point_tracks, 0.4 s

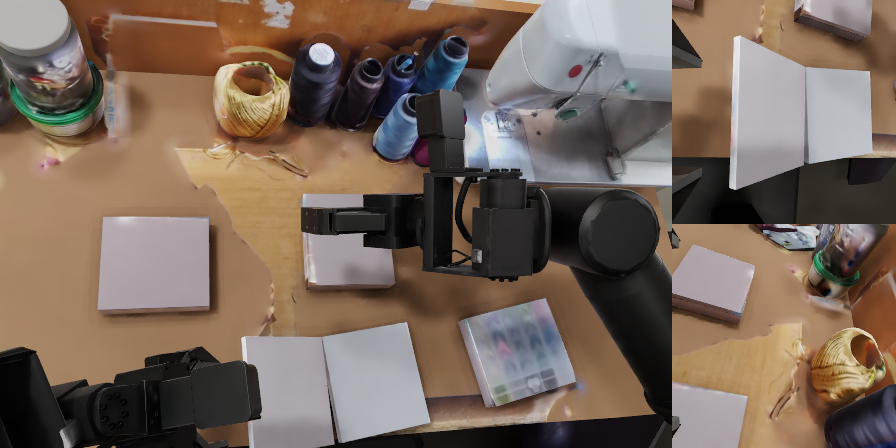R -10 -9 650, -78 -4 63, 63 -6 77, 107. L -133 195 604, 33 24 91, 16 94 -31, 74. Camera 735, 21 -34 -92
0: (417.6, 220.1, 0.575)
1: (289.4, 219.3, 0.601)
2: (360.2, 213.4, 0.699)
10: (139.8, 412.9, 0.495)
11: (216.2, 451.9, 0.590)
12: (207.7, 361.2, 0.619)

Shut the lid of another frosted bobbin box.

0: (444.2, 229.7, 0.583)
1: (316.3, 231.9, 0.608)
2: (381.7, 225.5, 0.707)
10: (162.2, 411.1, 0.521)
11: (231.8, 448.6, 0.616)
12: (223.0, 362.2, 0.645)
